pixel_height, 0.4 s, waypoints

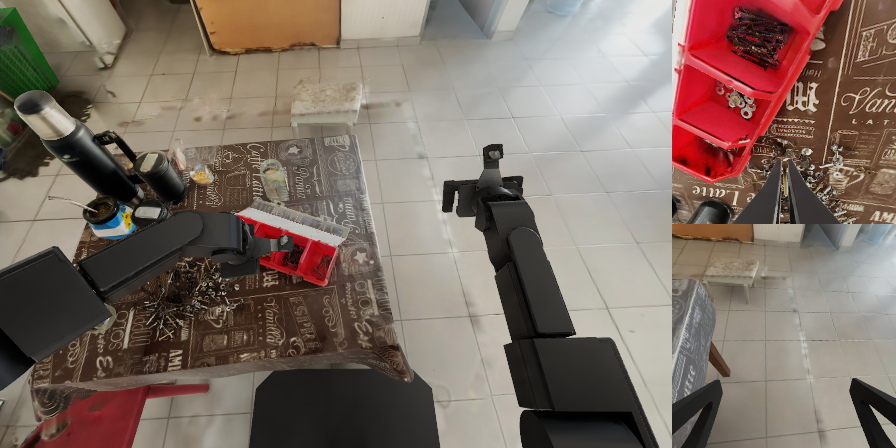R 291 516 394, 8 55 83, 99 -13 -1, 99. L -190 607 255, -2 99 15, 14 15 -98, 5. Base. Camera 704, 0 87 50, 100 0 0

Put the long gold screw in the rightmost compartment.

R472185188 L299247104496455494495 B500500500
